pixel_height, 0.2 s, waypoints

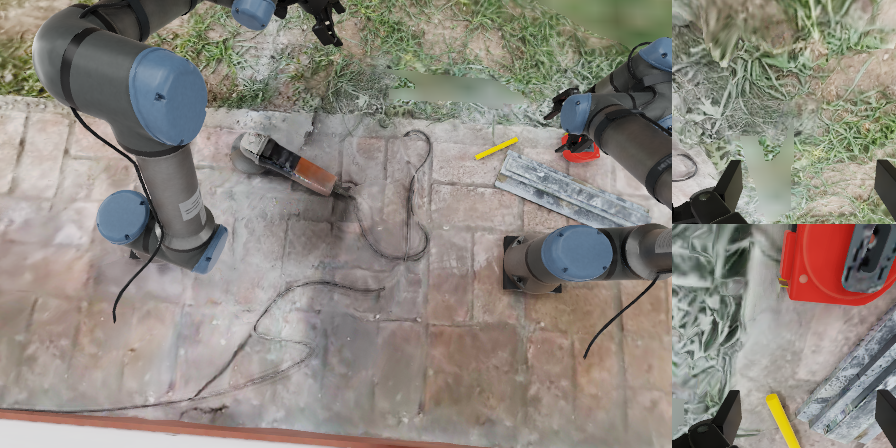R 558 1046 454, -26 96 -12, 17 -8 -98, 88. L 19 969 702, 50 87 -4, 7 0 100, 87. Camera 1122, 1 98 21, 100 -1 0

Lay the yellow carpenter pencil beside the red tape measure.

R530137071504487486500 L341029152500500500501
